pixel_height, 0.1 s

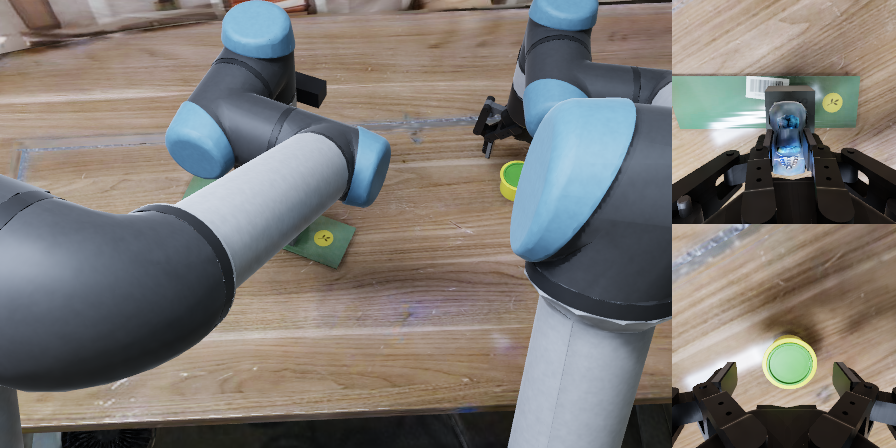R 266 947 759, 0 100 0, 92 0 -39, 85. L -84 903 672, 0 100 0, 92 0 -39, 24. Camera 1009, 0 82 57, 100 0 0

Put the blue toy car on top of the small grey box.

R521162060500500500501 L277191104500500500476
